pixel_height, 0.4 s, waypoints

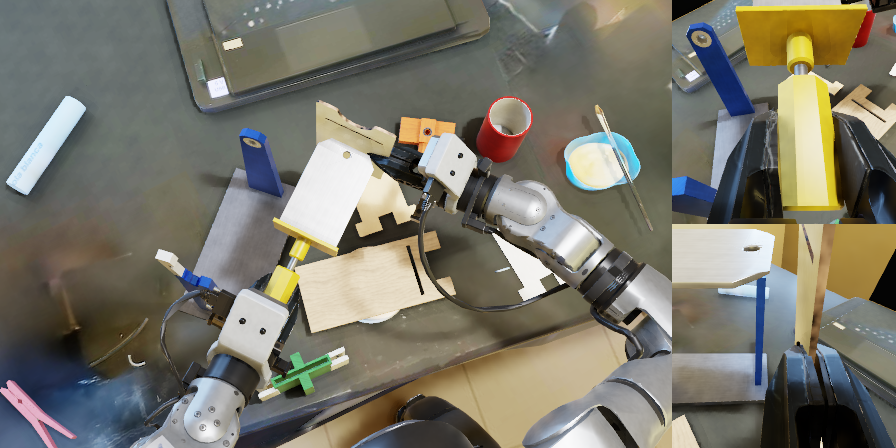R 48 790 330, -89 15 44, 43 -12 90, 3. L -57 766 171, 35 42 84, 90 10 -43, 26. Camera 979, 0 95 30, 100 0 0

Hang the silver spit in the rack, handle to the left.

R379155190500500500497 L281287217501500499474
